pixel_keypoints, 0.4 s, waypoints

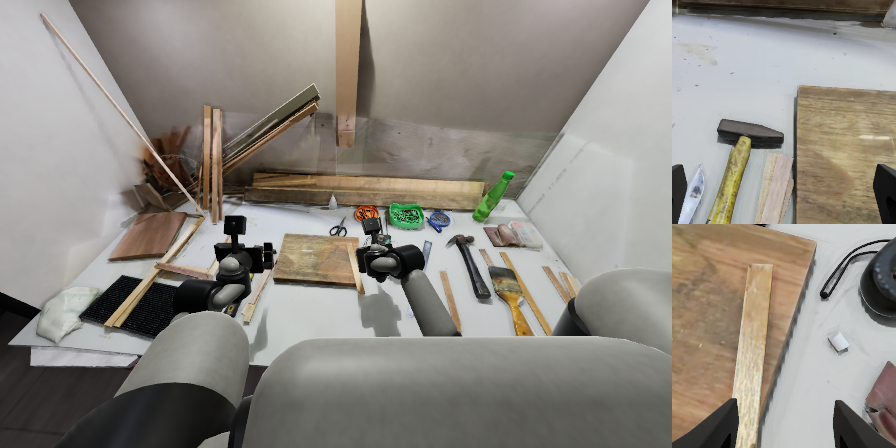R 96 100 695, -14 9 99, 98 -16 16, 43. L -223 61 612, 1 -28 96, 100 0 -1, 89. Base. Camera 672, 0 -70 -72

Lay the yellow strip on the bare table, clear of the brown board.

R532549536510553527531545531 L399564500438533500399534500 B500500500
